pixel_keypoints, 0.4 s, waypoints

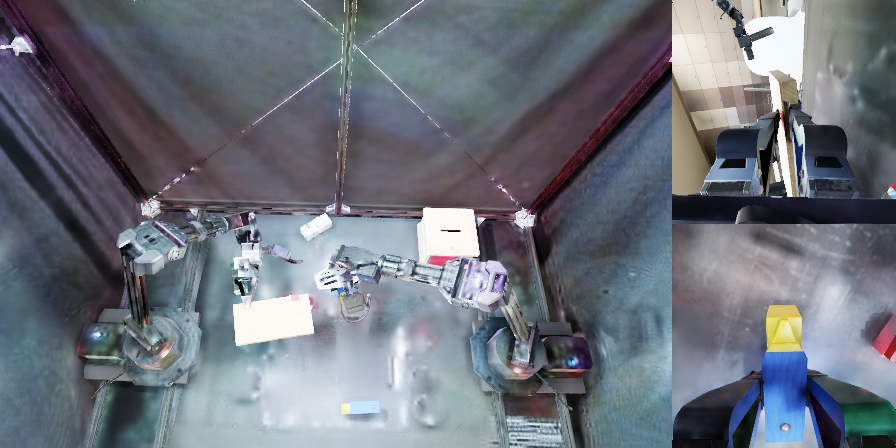R 12 172 1235, -5 44 90, -95 27 -18, 23. L -223 201 1093, 10 96 -25, 1 25 97, 6. Camera 1221, 2 -45 -89

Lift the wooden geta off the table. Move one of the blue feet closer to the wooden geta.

R507570508516587509494597506 L410549500413619497411618504
